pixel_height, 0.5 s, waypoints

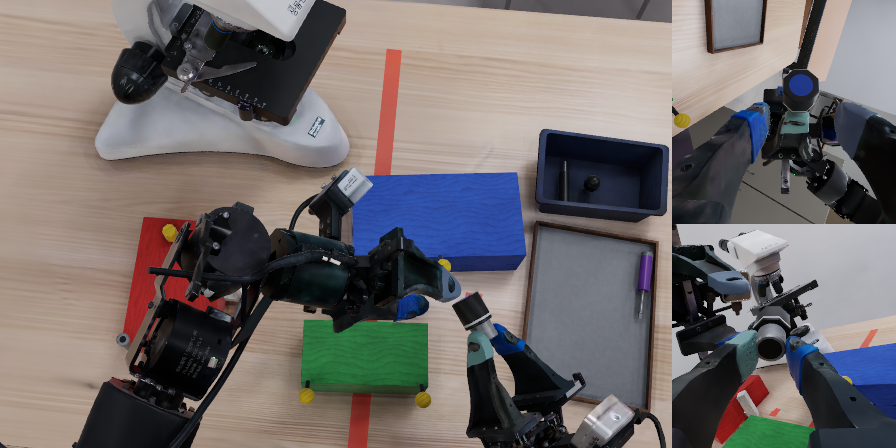R 134 709 159, -43 -29 85, 74 44 52, 20. L 87 687 190, 88 47 -5, 47 -88 7, 41. Camera 890, 0 94 35, 100 0 0

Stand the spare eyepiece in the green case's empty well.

R487338180500500500488 L464304188500500501501
